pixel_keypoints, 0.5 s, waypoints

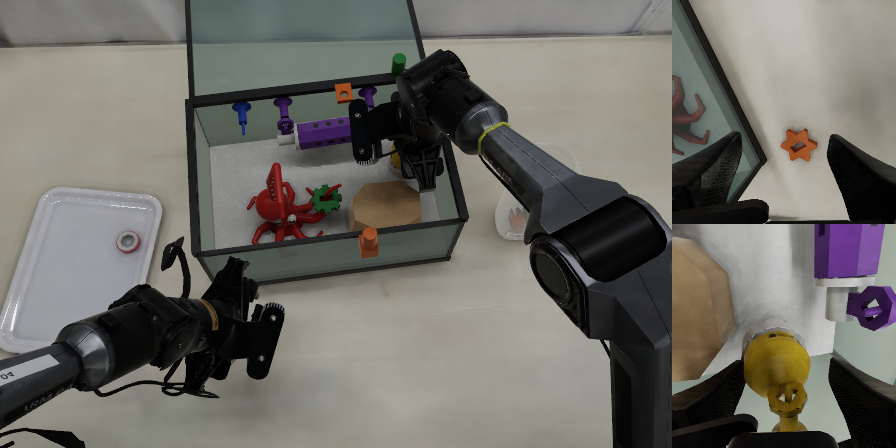R 109 -111 870, 3 18 98, -11 -98 18, 70. L -125 129 791, 21 13 97, -32 94 -6, 73. Camera 852, -1 -40 -92

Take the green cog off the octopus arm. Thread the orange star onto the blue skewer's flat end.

R582328433572422442568331442 L365645512375690510417611512
